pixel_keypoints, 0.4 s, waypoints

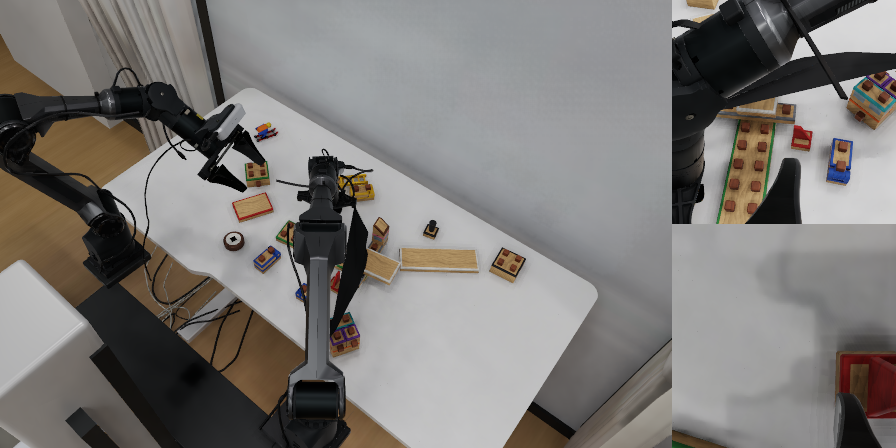R -19 -32 1460, 4 40 91, 99 13 -10, 28. L -173 -103 1148, 75 60 27, -38 73 -57, 73. Camera 1182, 0 -61 -79

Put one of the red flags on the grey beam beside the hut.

R490449501485479501501482501 L366367500405446502425402499
